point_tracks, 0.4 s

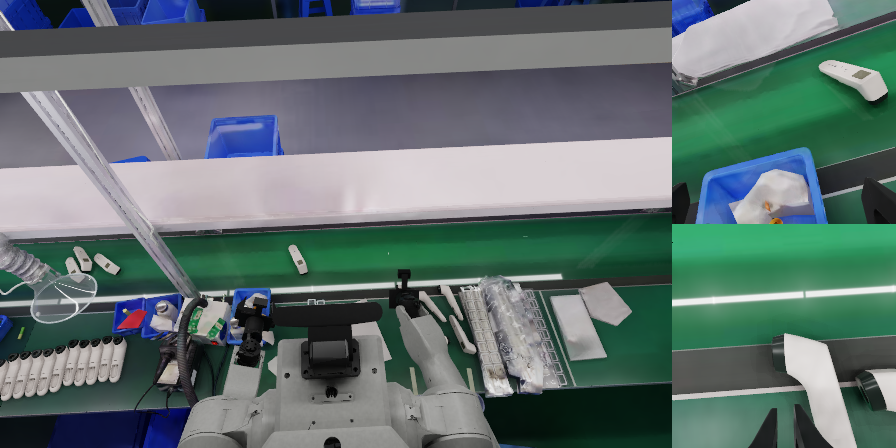R 239 257 1418, 3 -5 100, 100 1 -3, 9. L -262 266 1306, -2 -55 83, 96 23 18, 90. Camera 1400, -2 -57 -82
0: (405.4, 301.8, 1.298)
1: (396.7, 293.5, 1.418)
2: (404.5, 293.6, 1.417)
10: (253.5, 329.8, 1.206)
11: (274.9, 305.3, 1.316)
12: (243.1, 299.0, 1.296)

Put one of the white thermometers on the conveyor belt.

0: (415.4, 306.0, 1.296)
1: (397.5, 299.1, 1.413)
2: (414.8, 296.3, 1.418)
10: (254.2, 329.7, 1.205)
11: (275.5, 305.2, 1.315)
12: (243.7, 298.9, 1.295)
